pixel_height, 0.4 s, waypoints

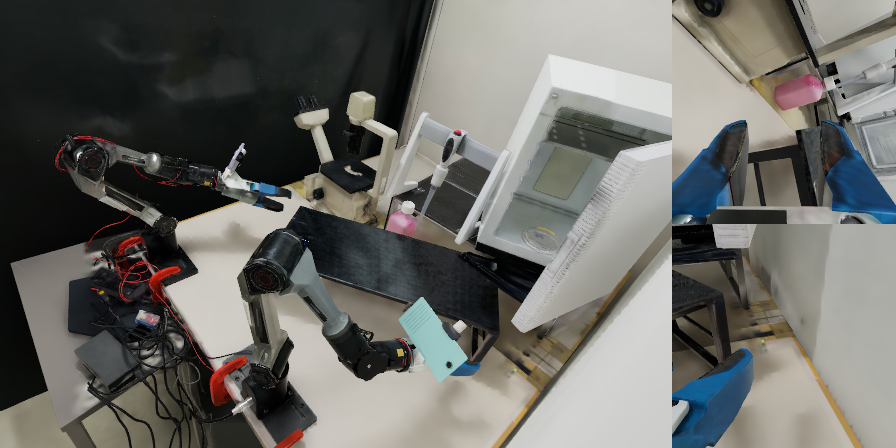R 377 727 516, 91 25 34, 35 0 -94, 63. L -80 698 994, 94 29 19, 34 -88 -33, 63. Camera 862, 7 61 79, 99 -12 0

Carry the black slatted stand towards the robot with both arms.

R464357076495493514499 L280212174467510494499
